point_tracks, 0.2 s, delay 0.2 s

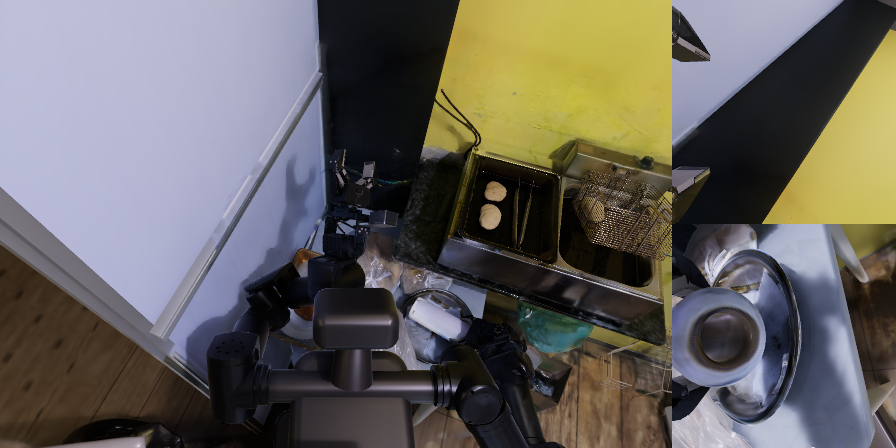R 392 344 1310, -42 12 90, -56 75 -37, 72. L 46 -160 925, 15 -99 6, 69 14 71, 96. Camera 1415, 0 -55 -84
0: (486.1, 335.6, 1.202)
1: (464.3, 319.2, 1.327)
2: (451.5, 343.2, 1.293)
10: (348.6, 205.4, 0.918)
11: (372.1, 159.8, 0.967)
12: (338.8, 146.1, 0.884)

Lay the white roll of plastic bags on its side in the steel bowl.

0: (481.5, 335.0, 1.256)
1: (455.8, 325.5, 1.370)
2: (449.3, 338.1, 1.347)
10: (348.6, 205.4, 0.918)
11: (372.0, 159.7, 0.967)
12: (338.8, 146.2, 0.884)
